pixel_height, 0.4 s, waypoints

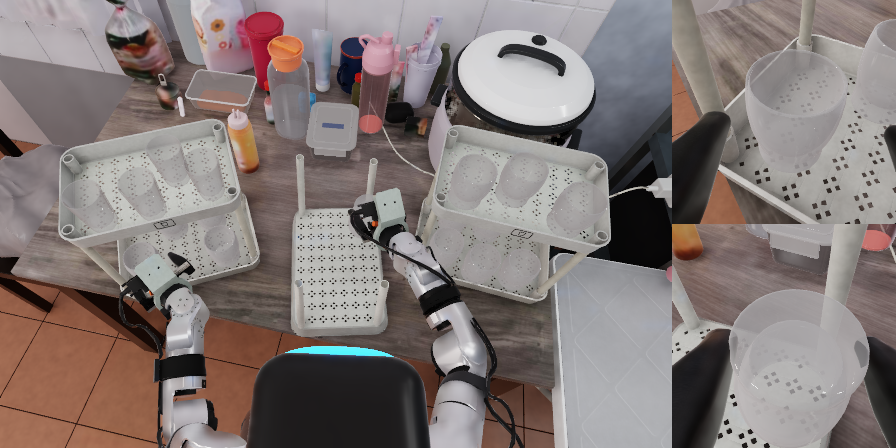R 83 763 486, -35 40 85, 93 6 36, 59. L -355 812 368, -65 36 67, 72 0 70, 77. Camera 907, 2 86 51, 100 -2 0

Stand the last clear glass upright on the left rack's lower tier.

R362193225510494547485 L178257148537530470501
